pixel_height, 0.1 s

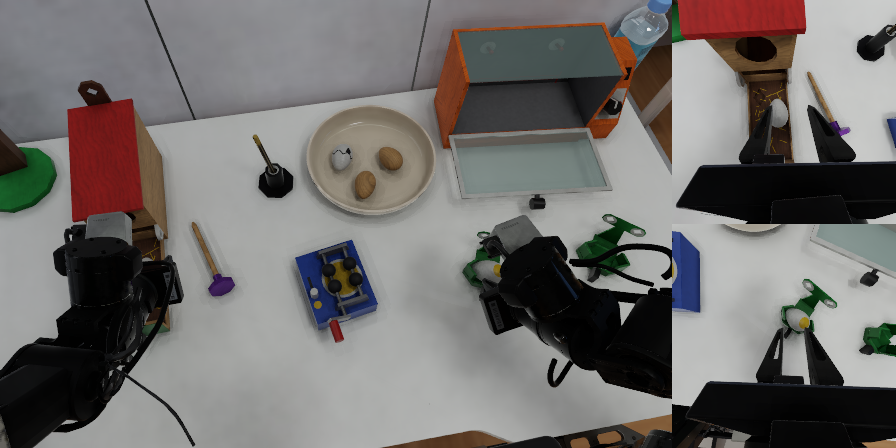R 218 601 221, -12 79 61, 92 -13 36, 29. L -254 604 243, -11 69 72, 99 -1 16, 48. Camera 673, 0 89 45, 100 0 0

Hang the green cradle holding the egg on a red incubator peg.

R493294060515523506499 L137276064497493500501
